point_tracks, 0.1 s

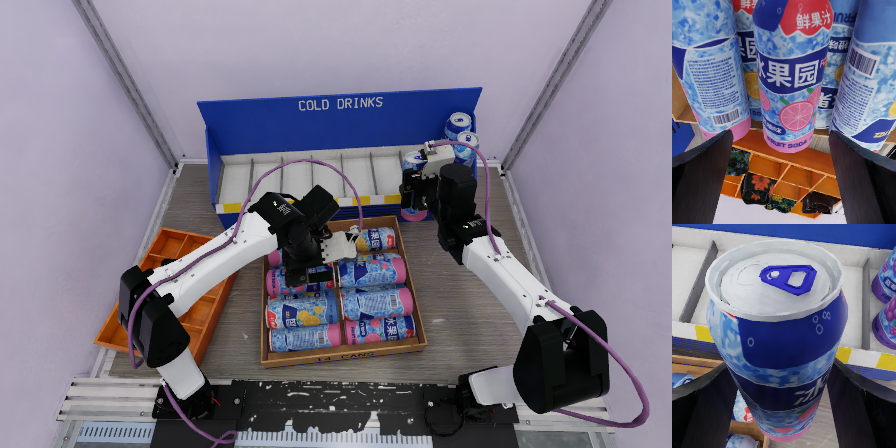R 192 -95 833, -20 -61 77, 97 -20 10, 65. L -86 98 801, 17 41 89, 12 89 -44, 77. Camera 892, -2 -56 -83
0: (436.5, 213.6, 0.740)
1: (398.6, 188.0, 0.828)
2: (431.7, 181.5, 0.837)
10: (283.5, 247.9, 0.693)
11: (300.7, 286.2, 0.779)
12: (297.7, 246.8, 0.822)

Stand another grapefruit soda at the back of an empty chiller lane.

0: (435.9, 208.3, 0.738)
1: (406.3, 177.6, 0.820)
2: (423.6, 174.3, 0.824)
10: (283.4, 247.9, 0.693)
11: (300.7, 286.1, 0.780)
12: (297.7, 246.9, 0.822)
